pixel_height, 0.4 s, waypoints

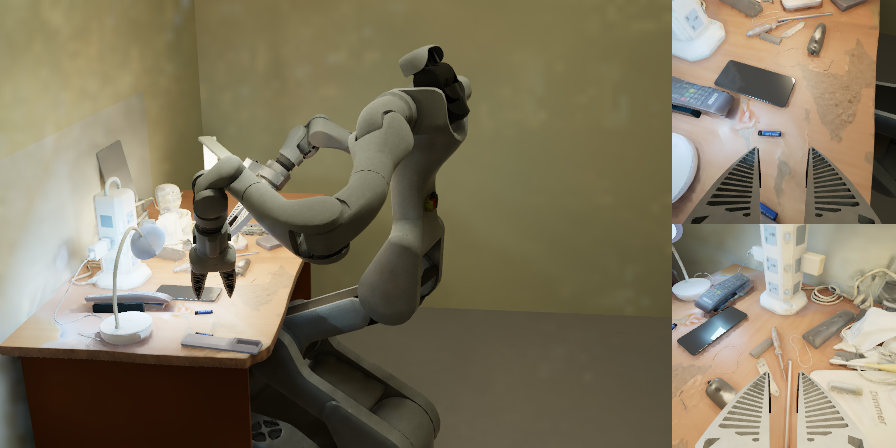R -309 728 1941, -63 71 -32, -45 0 89, 36. L -290 740 1548, -10 89 45, 98 0 20, 63. Base. Camera 818, 0 34 94, 100 0 0

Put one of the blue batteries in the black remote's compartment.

R229230090500500500499 L214293078500500500499 B519505486
